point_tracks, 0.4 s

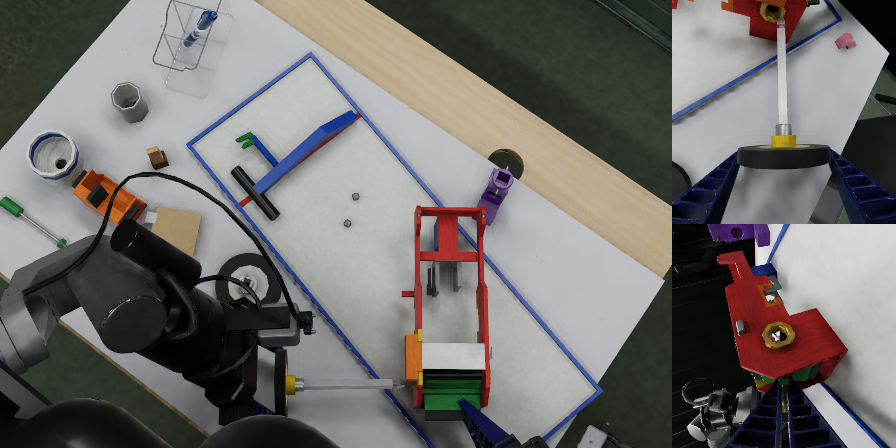R 152 215 1114, -50 -72 48, -1 56 83, 8. L -68 189 1124, 58 44 69, 1 84 -54, 84. Camera 1197, 0 -24 -97
0: (527.3, 495.1, 1.056)
1: (467.3, 402.6, 1.102)
2: (464.4, 412.2, 1.125)
10: (210.7, 348.6, 1.042)
11: (277.7, 425.8, 1.096)
12: (279.6, 343.8, 1.152)

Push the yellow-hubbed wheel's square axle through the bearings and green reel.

0: (526.3, 484.5, 1.059)
1: (465.9, 394.2, 1.109)
2: (463.9, 401.2, 1.125)
10: (210.7, 348.5, 1.042)
11: (278.1, 409.1, 1.107)
12: (279.3, 359.1, 1.141)
